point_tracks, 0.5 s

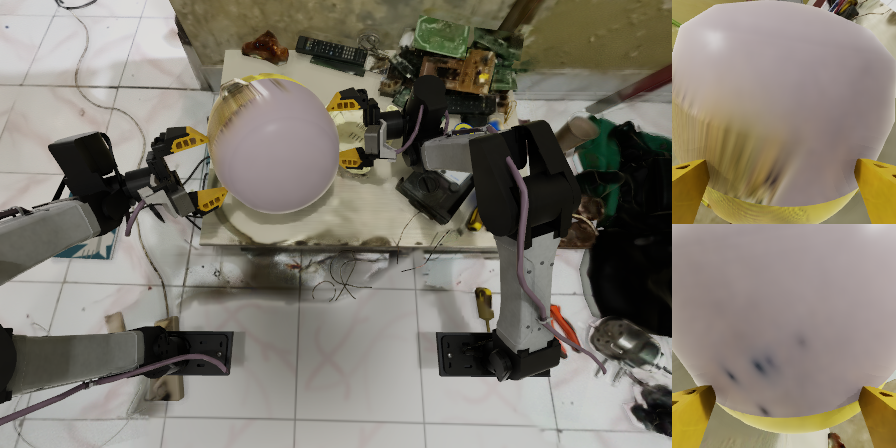R -2 -183 600, -99 16 -5, -10 -77 -63, 94. L -226 -104 539, 92 -32 24, 11 79 61, 94. Camera 644, 0 -27 -96
0: (393.0, 125.3, 0.605)
1: (337.8, 159.4, 0.635)
2: (332.3, 105.1, 0.564)
10: (141.4, 186.0, 0.510)
11: (223.0, 193.7, 0.574)
12: (200.1, 137.1, 0.504)

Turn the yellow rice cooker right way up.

0: (380.3, 121.6, 0.594)
1: (327.3, 161.4, 0.616)
2: (316.7, 104.1, 0.555)
10: (145.7, 173.5, 0.509)
11: (226.7, 186.3, 0.572)
12: (207.0, 126.5, 0.510)
